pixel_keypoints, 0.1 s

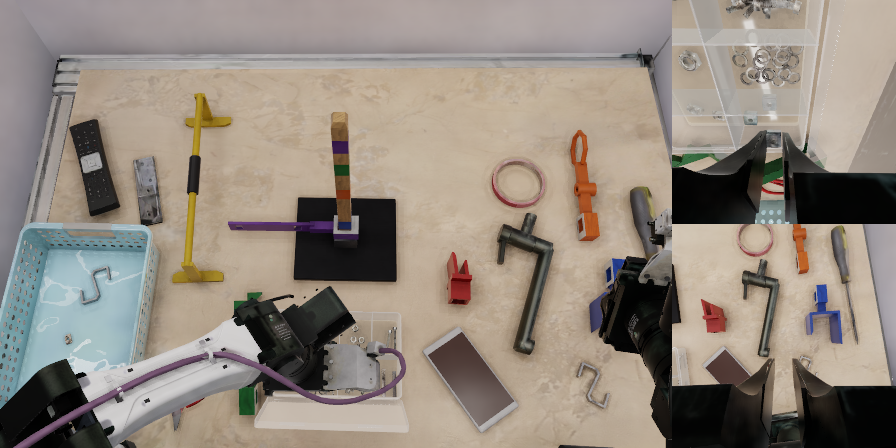R 338 92 743, 12 -42 90, 99 13 -7, 17. L -71 223 923, 19 40 90, -4 91 -40, 13. Camera 983, -2 -40 -92

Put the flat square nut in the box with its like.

R814708500767612500794618500 L435698521456732522457712516
